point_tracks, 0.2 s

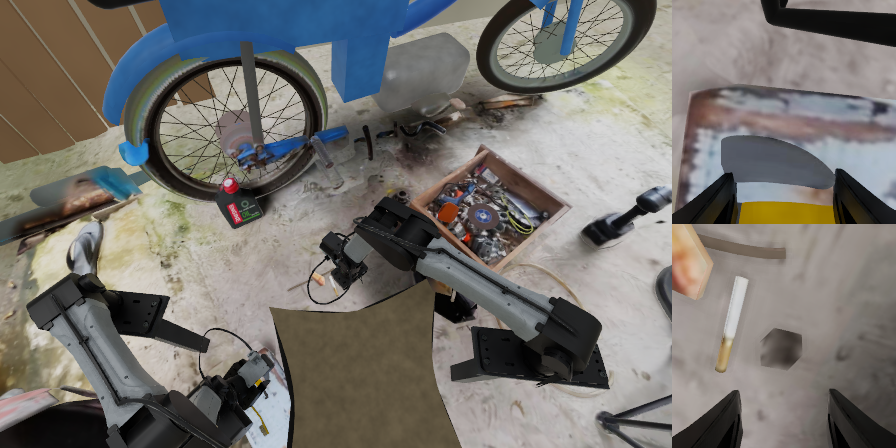R 37 179 1005, -4 43 90, 77 -56 31, 48. L -213 427 857, 38 13 92, 71 59 -37, 55. Camera 1030, -3 -50 -87
0: (350.2, 267.0, 0.897)
1: (339.3, 284.4, 0.994)
2: (354.9, 271.8, 1.015)
10: (231.2, 391.3, 0.747)
11: (268.9, 385.8, 0.843)
12: (252.5, 365.1, 0.871)

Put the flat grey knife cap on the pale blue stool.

10: (231.2, 391.2, 0.747)
11: (268.6, 385.4, 0.844)
12: (252.8, 365.4, 0.871)
